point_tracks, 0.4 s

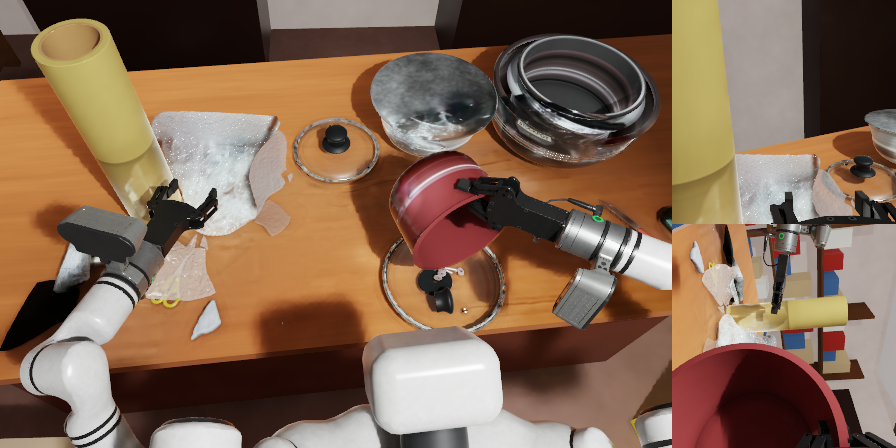R 181 -49 696, -86 -39 34, -3 -61 -79, 12. L -232 -51 795, 23 -65 73, 97 23 -10, 62. Camera 816, 0 -55 -83
0: (549.5, 222.6, 0.656)
1: (462.4, 196.7, 0.709)
2: (466.3, 181.8, 0.684)
10: (154.8, 242.2, 0.707)
11: (216.1, 197.9, 0.790)
12: (168.4, 186.3, 0.799)

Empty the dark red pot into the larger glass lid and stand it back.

0: (546.7, 216.4, 0.655)
1: (461.4, 189.0, 0.710)
2: (463.6, 178.7, 0.695)
